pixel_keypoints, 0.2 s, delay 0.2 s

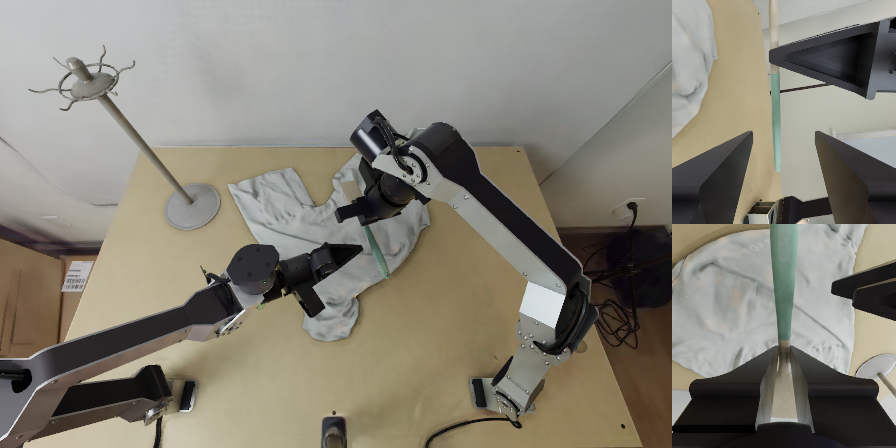R 57 -10 567, -24 32 92, -90 27 -33, 10. L 30 54 535, 89 -28 37, 27 -33 -90, 47. Camera 702, 1 -46 -89

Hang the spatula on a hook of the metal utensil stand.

R554457479531492480523497485 L458577501524540505514551496
